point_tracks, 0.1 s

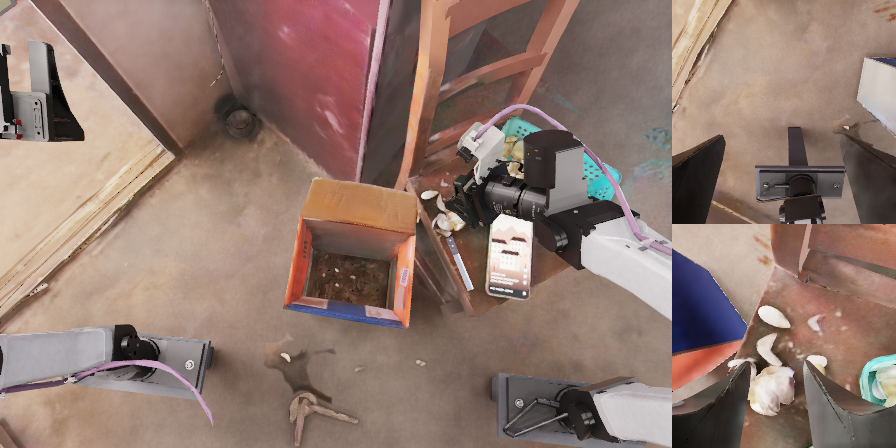R 213 -49 709, -56 -28 78, 70 -67 26, 39. L -364 -120 496, 9 -19 98, 99 8 -7, 87. Camera 735, -4 -28 -96
0: (518.6, 213.9, 0.615)
1: (446.0, 207.5, 0.701)
2: (466.8, 185.6, 0.717)
10: (-61.6, 121.2, 0.379)
11: (82.1, 129.7, 0.492)
12: (0.7, 124.2, 0.500)

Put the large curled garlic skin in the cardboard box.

0: (517.0, 214.4, 0.616)
1: (444.3, 208.5, 0.701)
2: (464.4, 186.5, 0.717)
10: (-61.6, 121.2, 0.379)
11: (82.0, 129.6, 0.492)
12: (0.7, 124.2, 0.500)
